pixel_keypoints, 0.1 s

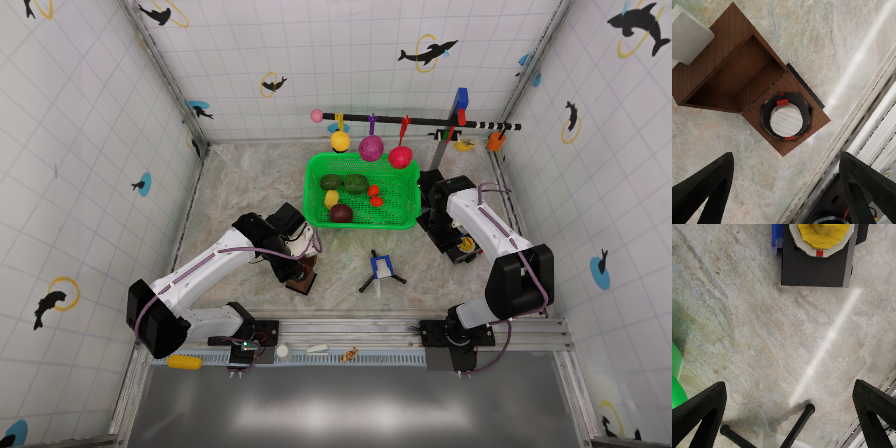R 290 44 910, 17 47 87, 44 75 -49, 78. L -123 117 875, 19 43 89, 44 77 -46, 65. Camera 945, -4 -50 -87

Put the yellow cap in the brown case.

R615489498605502495617541496 L441540500461580502451546498
